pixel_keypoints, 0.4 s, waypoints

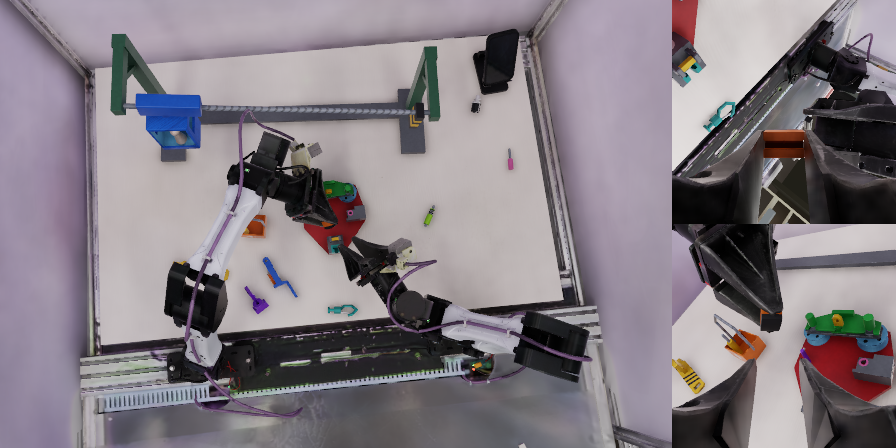R 31 44 1218, -55 -82 14, 75 -42 51, 34. L -17 -11 1234, 79 24 57, 61 -16 -78, 28. Camera 1391, 1 -19 -98

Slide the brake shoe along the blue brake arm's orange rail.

R539603492498538484519521489 L441465493494490490490494474
